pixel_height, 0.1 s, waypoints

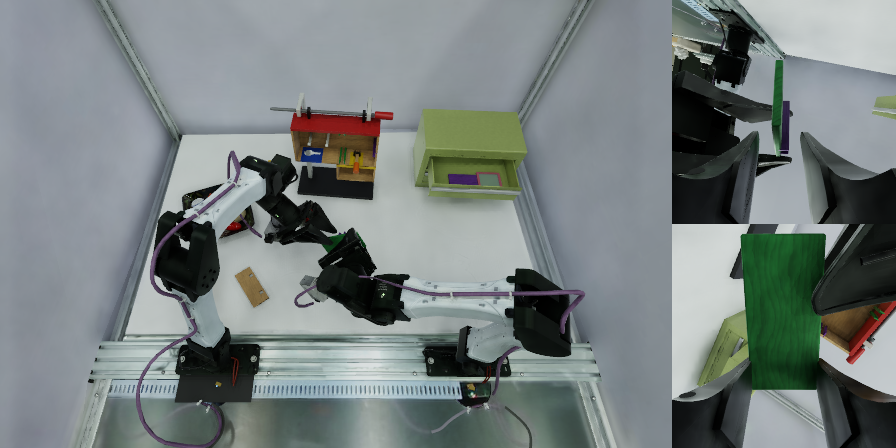R 33 757 405, -22 44 87, -45 -84 31, 52. L -30 767 427, 66 67 -33, 24 24 94, 36. Camera 951, -1 86 51, 100 1 0

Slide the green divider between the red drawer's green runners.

R354241193500500500459 L332238182504500499499
